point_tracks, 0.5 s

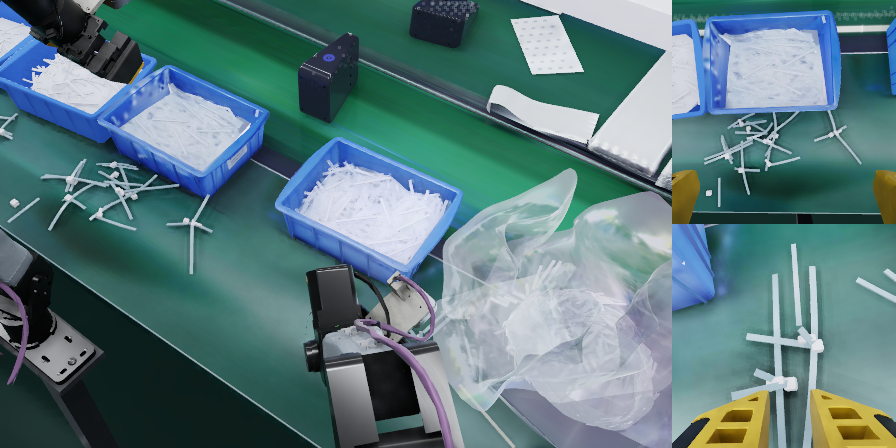R 80 163 1029, 45 7 89, 68 62 -39, 18. L -315 -227 1009, 26 27 93, 81 46 -36, 93. Camera 932, 0 -64 -77
0: (357.6, 348.3, 0.922)
1: (384.3, 332.2, 1.036)
2: (403.8, 350.9, 1.022)
10: (49.3, 9.9, 0.897)
11: (133.6, 73.2, 0.988)
12: (75.7, 41.6, 1.029)

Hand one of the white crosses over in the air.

0: (357.6, 351.9, 0.923)
1: (387.4, 337.9, 1.036)
2: (407.0, 356.5, 1.019)
